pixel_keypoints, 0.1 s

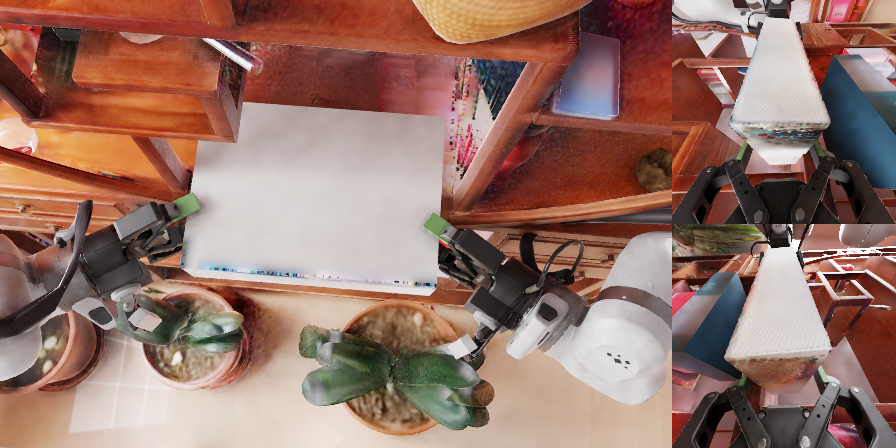R 115 7 883, -81 -56 17, -1 -27 -96, 91. L -176 -18 891, 89 -43 11, 1 27 96, 90. Camera 1291, 0 -27 -96

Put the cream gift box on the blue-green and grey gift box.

R660584500580522500590490500 L288537498377497501360460496
